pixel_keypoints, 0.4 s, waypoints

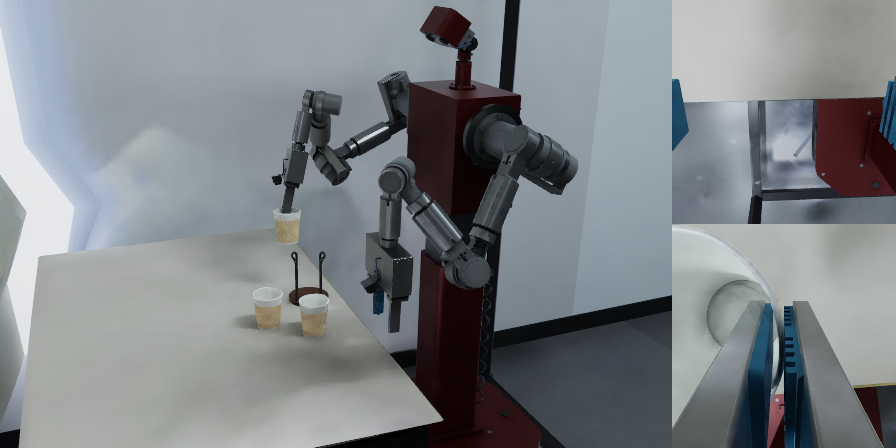R -133 -35 1999, -20 98 9, -15 -12 98, 4. L 105 194 1579, -1 93 37, -33 -35 88, 74. Camera 857, 0 -94 -34

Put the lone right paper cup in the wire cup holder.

R462409492454476495453476491 L552560500541623500558654500
